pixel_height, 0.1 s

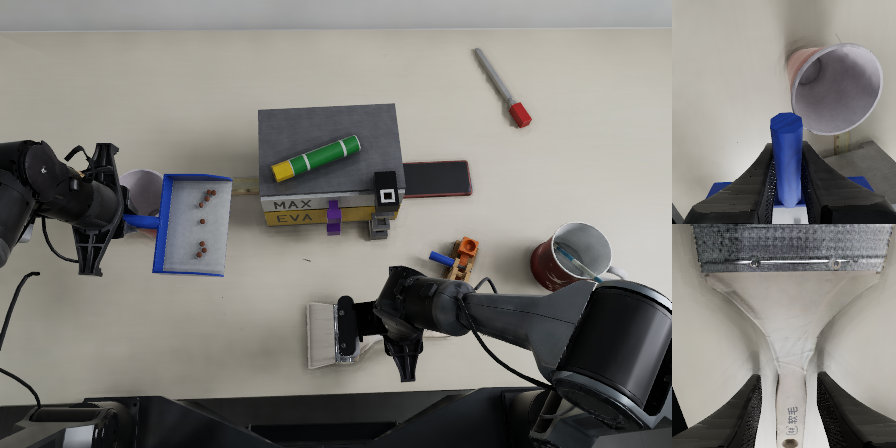R 116 828 143, 11 99 1, -6 0 100, 39. L -272 670 263, 12 98 17, 5 -18 98, 17. Camera 848, 2 93 36, 100 -2 0

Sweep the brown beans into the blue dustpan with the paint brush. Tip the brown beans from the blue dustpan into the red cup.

R403319062504502508501 L099204187509498499483
